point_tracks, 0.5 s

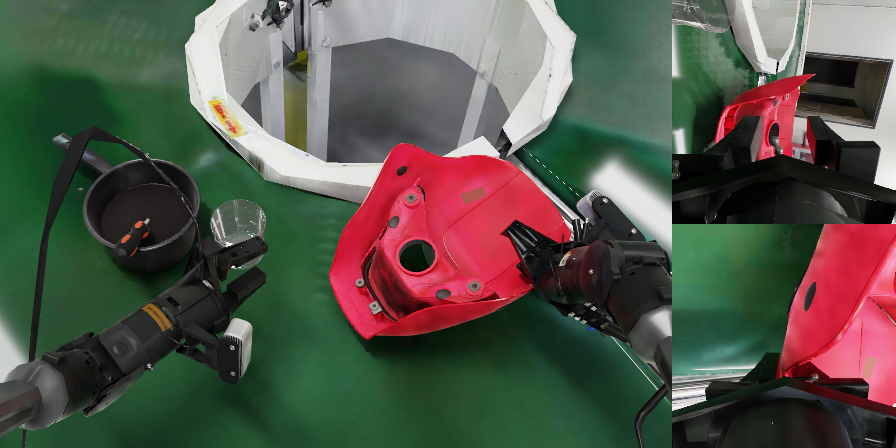R 244 71 868, -10 14 98, -68 -73 4, 7. L -94 45 819, 67 -44 60, 14 -72 -68, 39. Camera 863, 4 -57 -82
0: (580.1, 274.7, 0.750)
1: (544.2, 290.1, 0.867)
2: (529.1, 274.1, 0.868)
10: (169.6, 317.6, 0.747)
11: (255.6, 245.1, 0.799)
12: (252.5, 280.2, 0.839)

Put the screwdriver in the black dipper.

0: (577.6, 283.8, 0.763)
1: (540.2, 296.5, 0.880)
2: (529.1, 284.5, 0.881)
10: (102.4, 316.5, 0.737)
11: (189.2, 241.9, 0.797)
12: (191.7, 281.6, 0.832)
